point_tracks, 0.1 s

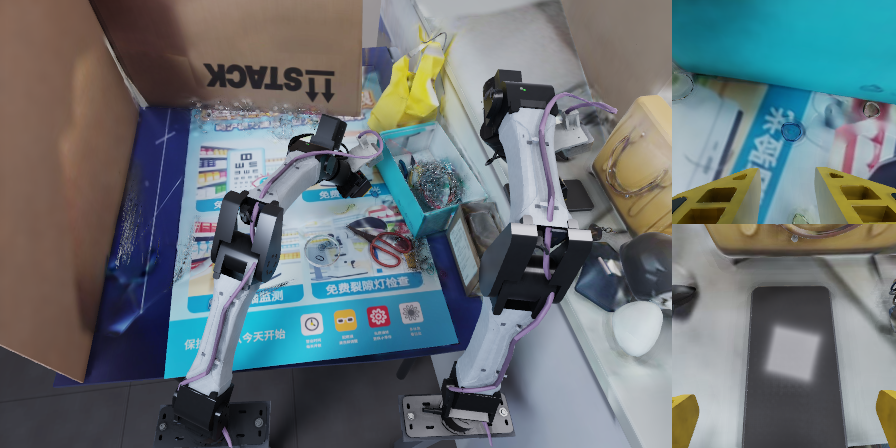R 391 -90 754, 72 34 61, 9 82 -57, 94. L 64 -104 995, 59 15 80, 49 72 -49, 28. Camera 837, 1 -56 -83
0: (515.3, 146.7, 0.681)
1: (532.6, 154.3, 0.786)
2: (556.2, 199.7, 0.721)
10: (333.1, 169.9, 0.900)
11: (366.8, 188.6, 0.983)
12: (356.8, 175.8, 1.007)

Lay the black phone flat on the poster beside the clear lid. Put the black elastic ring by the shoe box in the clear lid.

0: (515.3, 146.7, 0.681)
1: (532.6, 154.2, 0.786)
2: (556.3, 199.8, 0.721)
10: (338.1, 170.3, 0.906)
11: (370.5, 190.8, 0.990)
12: (360.9, 177.7, 1.014)
